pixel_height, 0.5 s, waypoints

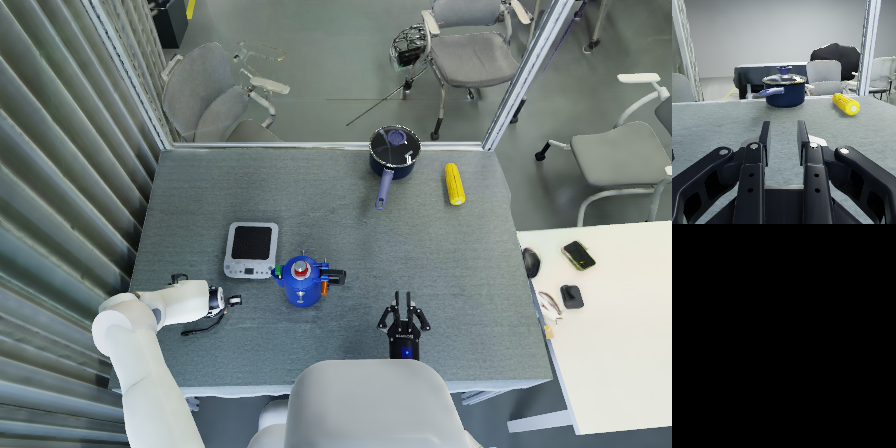R 190 1079 370, 4 -7 100, 100 4 -3, 27. L -304 1184 382, -5 96 28, -99 0 -16, 20. Camera 1211, 1 88 48, 100 -1 0

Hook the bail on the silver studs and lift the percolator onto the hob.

R403297132500500500499 L203296106501500499480
